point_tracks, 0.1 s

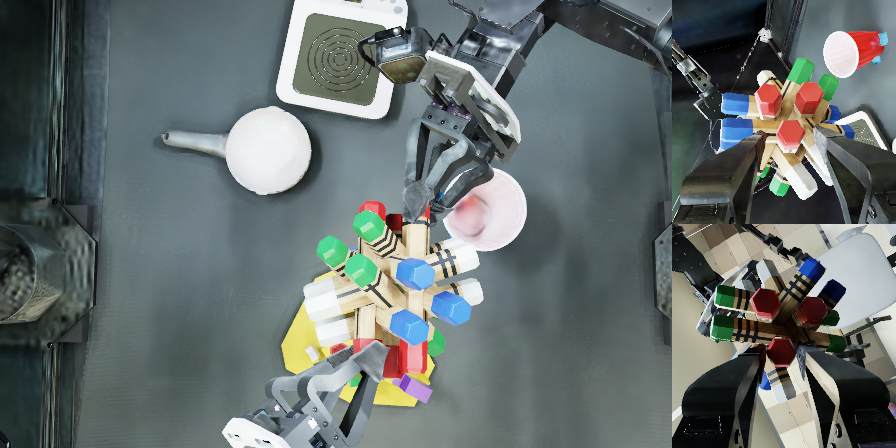R 69 -8 523, -51 86 5, 48 24 84, 22. L 20 104 496, 72 -50 47, -40 25 88, 35. Camera 863, -6 -7 -100
0: (495.2, 88.5, 0.517)
1: (409.6, 207.8, 0.505)
2: (428.5, 220.9, 0.540)
10: (240.2, 459.8, 0.439)
11: (347.4, 358.4, 0.521)
12: (378.3, 353.8, 0.472)

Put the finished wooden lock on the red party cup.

0: (495.3, 88.7, 0.518)
1: (414.8, 211.4, 0.514)
2: (423.8, 217.7, 0.531)
10: (242.0, 462.6, 0.438)
11: (348.6, 360.5, 0.520)
12: (380.5, 356.0, 0.470)
